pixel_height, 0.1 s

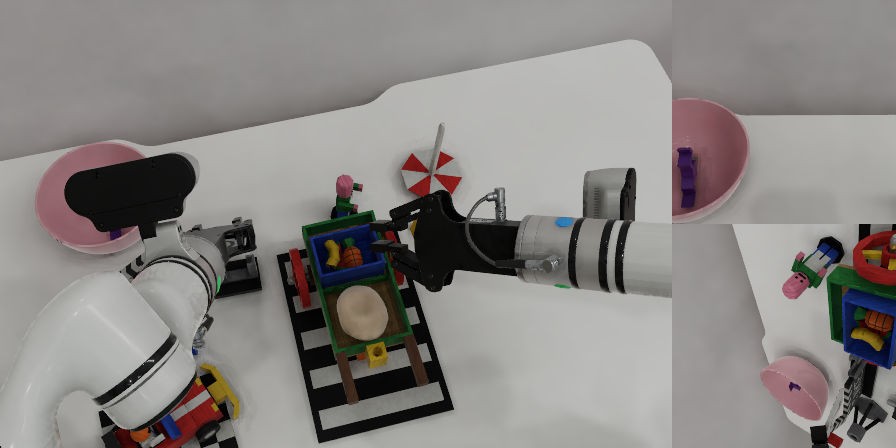R 46 586 293, -84 45 31, 5 63 -78, 14. L -123 641 326, 0 77 64, 98 -12 14, 37. Camera 804, 0 89 46, 100 0 0

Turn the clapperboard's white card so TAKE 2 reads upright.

R397233217499501500499 L219225153488495505463
